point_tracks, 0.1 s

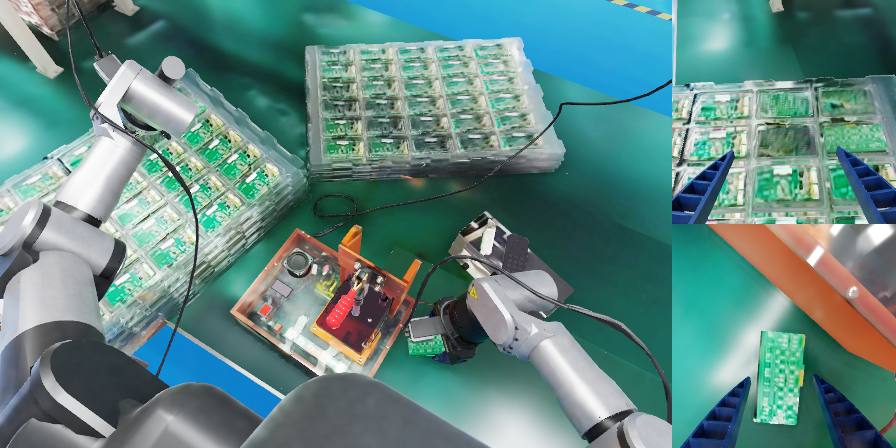R 211 250 875, -24 49 84, -16 -87 46, 62. L -428 -223 877, -51 -11 85, 70 -63 33, 101. Camera 917, 0 -47 -88
0: (462.0, 324.7, 0.775)
1: (439.4, 360.1, 0.856)
2: (429.2, 321.8, 0.894)
10: (142.9, 113.3, 0.775)
11: (160.8, 105.2, 0.898)
12: (112.4, 136.1, 0.857)

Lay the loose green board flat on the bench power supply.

0: (460.3, 326.6, 0.780)
1: (438.0, 362.0, 0.861)
2: (427.9, 323.5, 0.900)
10: (142.9, 113.2, 0.775)
11: (161.0, 104.9, 0.898)
12: (112.1, 136.1, 0.857)
